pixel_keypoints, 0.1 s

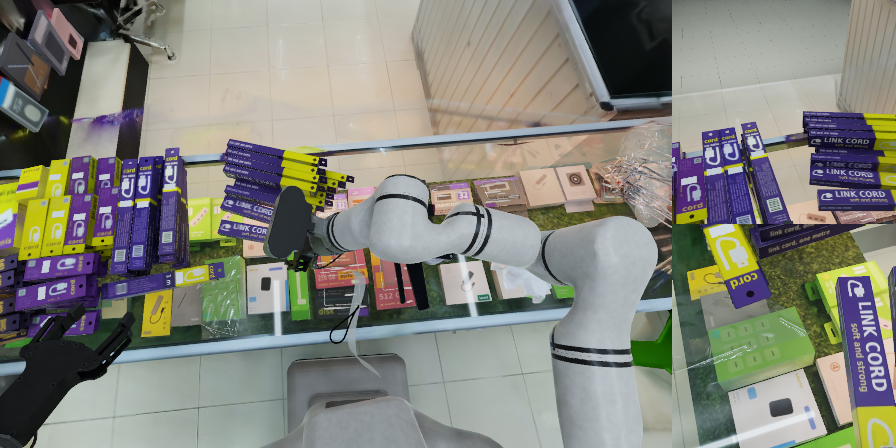R -83 51 638, -46 20 86, 17 -93 31, 47. L -300 121 413, 13 -59 80, 99 17 -3, 62. Camera 660, 0 -32 -95

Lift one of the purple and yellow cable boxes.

R483529518454565516462521513
